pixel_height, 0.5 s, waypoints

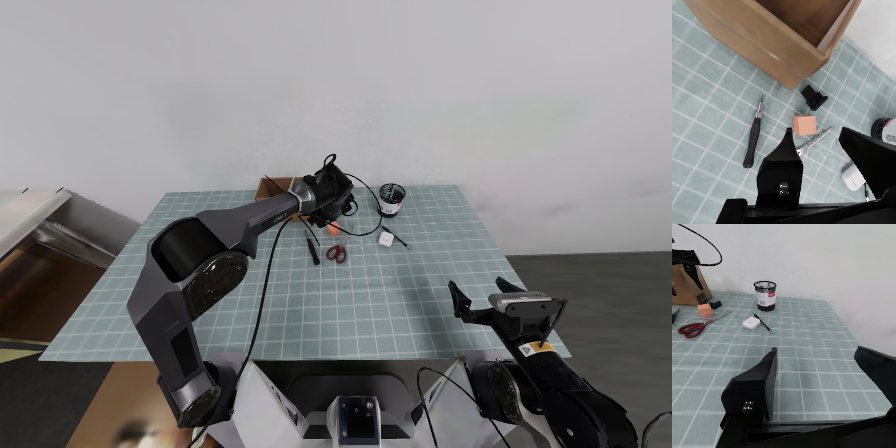R 316 438 157, -2 37 93, 100 -8 5, 100. L -25 463 384, -8 93 37, 83 -14 54, 61. Camera 564, -1 79 61, 100 2 0

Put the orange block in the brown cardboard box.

R477285125 L333221085500498500501
